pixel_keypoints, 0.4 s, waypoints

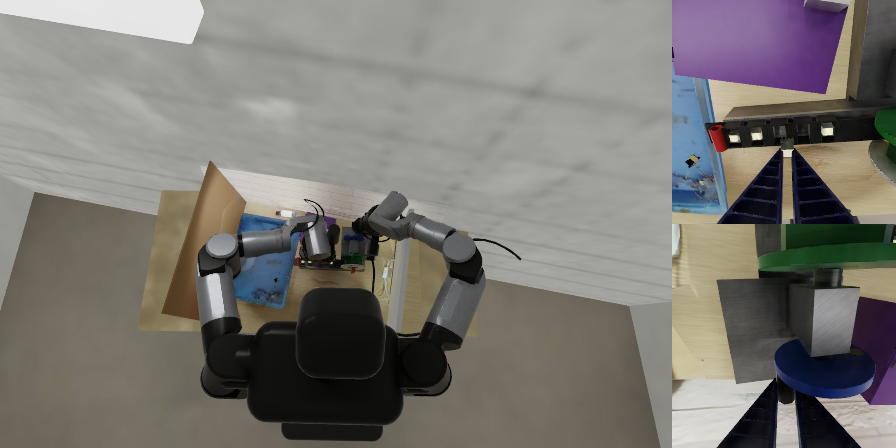R 98 31 1324, -18 29 94, -98 -9 -16, 17. L -63 133 1292, -1 30 95, 99 12 -3, 10. Camera 1362, 1 -30 -95

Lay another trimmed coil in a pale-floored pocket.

R535498500529513499524512501 L485544503489556503484555502
